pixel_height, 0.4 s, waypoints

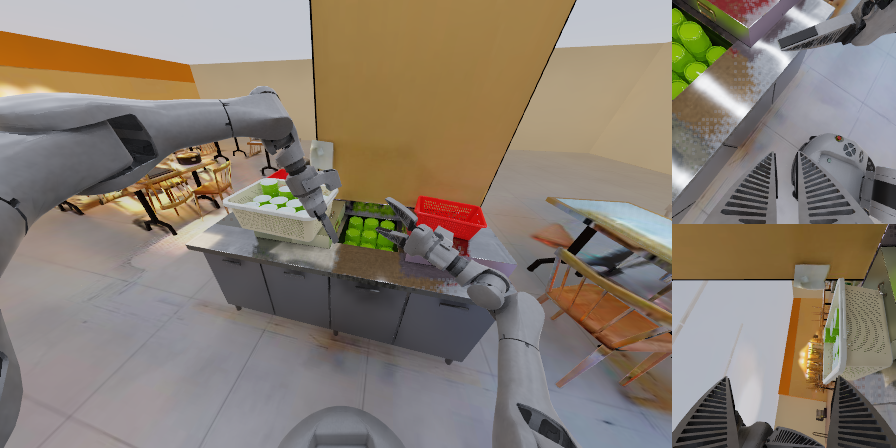R 160 324 556, -67 -20 72, -9 98 19, 119. L -9 376 506, 38 93 1, 36 -13 -92, 24. Base. Camera 729, 0 54 84, 100 0 0

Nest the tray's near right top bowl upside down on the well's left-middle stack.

R384216405 L333237352500500500501 B519504503
